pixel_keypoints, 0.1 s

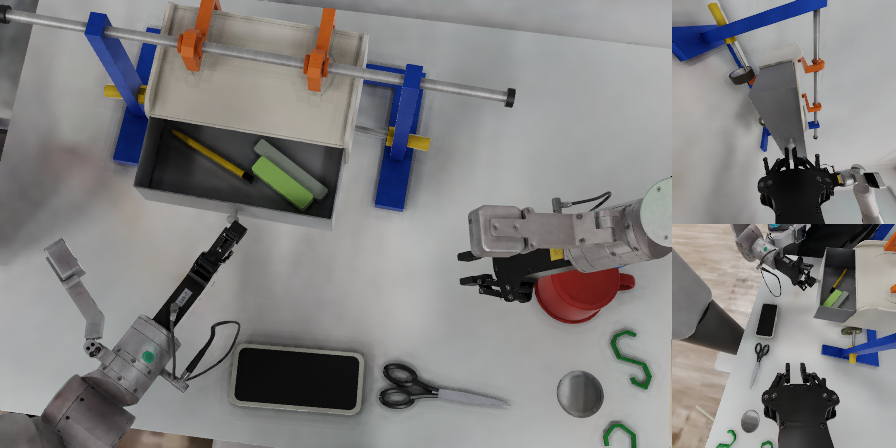R 149 47 932, -64 21 74, -6 -97 23, 19. L -116 11 992, 57 -77 30, 18 -24 -95, 6. Camera 1100, 0 -26 -97

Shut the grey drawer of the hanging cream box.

R783572516691636513684577513 L339602504403474506403482501
